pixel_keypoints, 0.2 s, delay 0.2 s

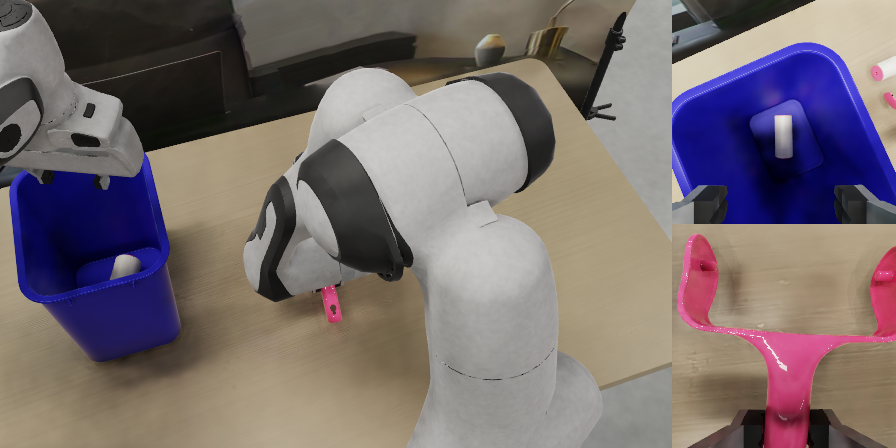R -15 94 1214, 2 63 78, 96 -24 17, 23. L -346 -61 998, -2 54 84, 100 9 -4, 61. Camera 1098, 0 -57 -82

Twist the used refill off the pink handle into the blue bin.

R490520516487591516498586513 L207339491267438488205429491
